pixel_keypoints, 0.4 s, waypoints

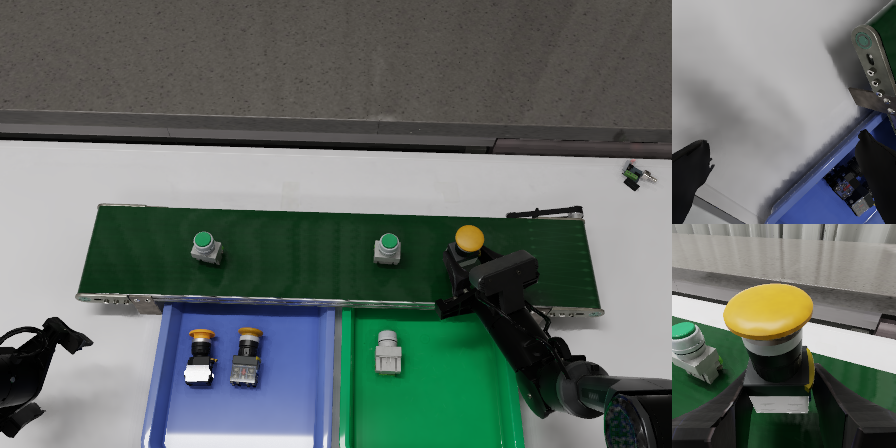R 175 42 841, -36 -67 65, 93 -32 18, 37. L -356 193 773, 17 18 97, 57 -82 5, 99. Camera 871, 2 -48 -88

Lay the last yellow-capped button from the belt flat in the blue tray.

R670640499618545503630538495 L158733501254665500196784500
